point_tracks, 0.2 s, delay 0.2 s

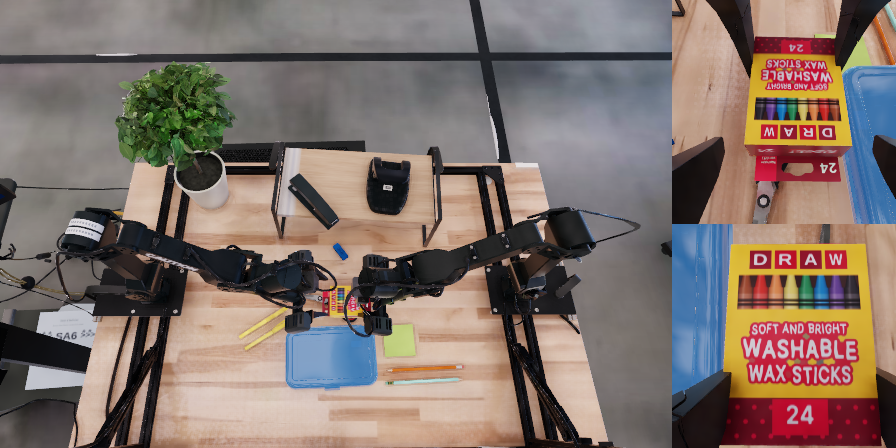R 58 182 969, -50 36 79, 0 -91 41, 64. L -31 167 941, 73 29 62, 1 90 -43, 79. Camera 1051, 1 -42 -91
0: (391.3, 289.0, 0.875)
1: (360.8, 318.5, 0.952)
2: (360.0, 283.6, 0.987)
10: (280.2, 286.5, 0.867)
11: (322.5, 318.1, 0.920)
12: (322.8, 276.0, 0.962)

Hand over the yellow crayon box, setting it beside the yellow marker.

0: (391.2, 288.7, 0.875)
1: (360.5, 315.9, 0.954)
2: (359.9, 285.4, 0.984)
10: (284.0, 287.7, 0.872)
11: (326.0, 319.3, 0.925)
12: (326.5, 276.9, 0.967)
